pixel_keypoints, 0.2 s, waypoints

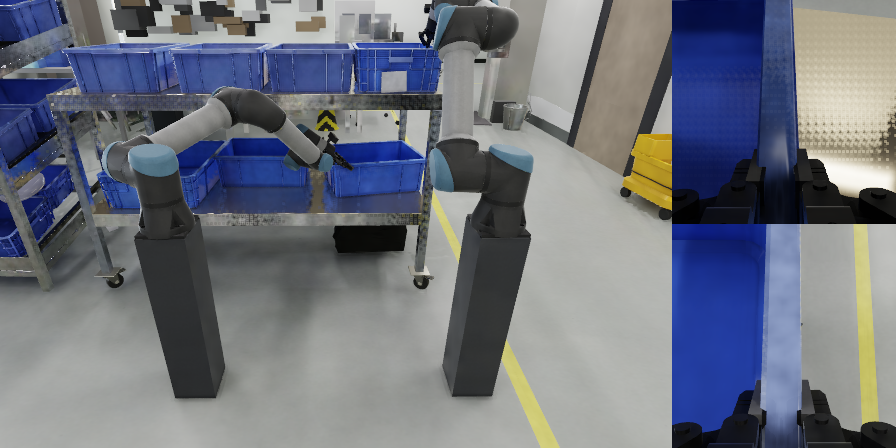R 409 -761 1751, -1 48 88, 100 0 1, 10. L 61 -266 1861, 78 47 41, 19 44 -88, 10. Camera 758, 0 -89 -45

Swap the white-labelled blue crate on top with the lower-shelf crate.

R600201496593239496597239496 L497393486517415493516413486
